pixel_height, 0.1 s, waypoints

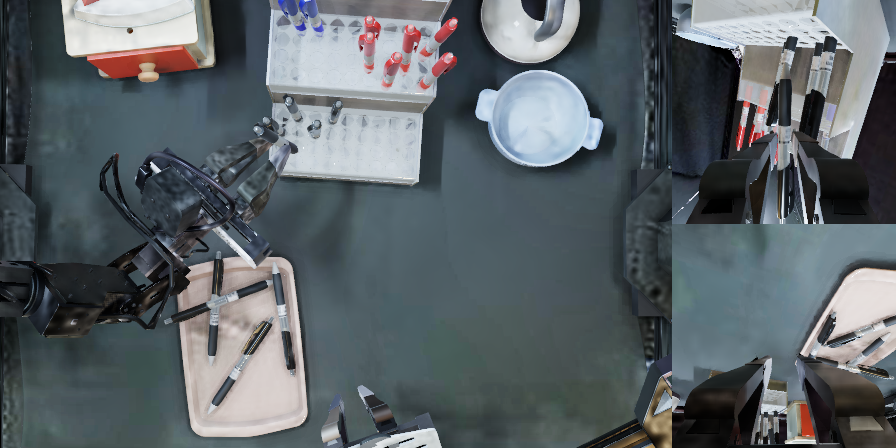R 24 753 -182, -16 88 45, -95 0 -32, 20. L -59 697 96, 70 15 70, -72 19 67, 9. Camera 852, 1 100 2, 100 -1 0

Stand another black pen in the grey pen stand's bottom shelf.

R351400100499501501499 L277153156502502499491
